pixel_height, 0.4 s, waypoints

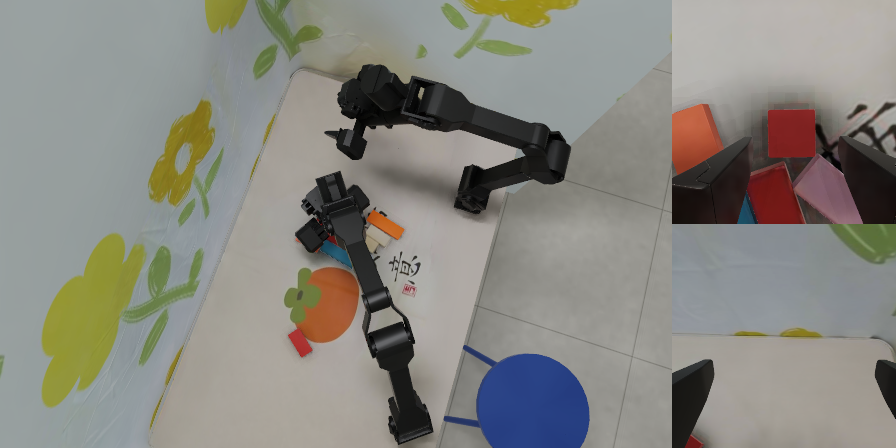R -7 1022 458, -74 63 23, 30 1 95, 86. L -32 1265 292, -22 94 25, 76 0 65, 46. Camera 1316, -1 98 21, 100 1 0

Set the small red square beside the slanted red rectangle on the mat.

R337114294500500500500 L325218033500499499501
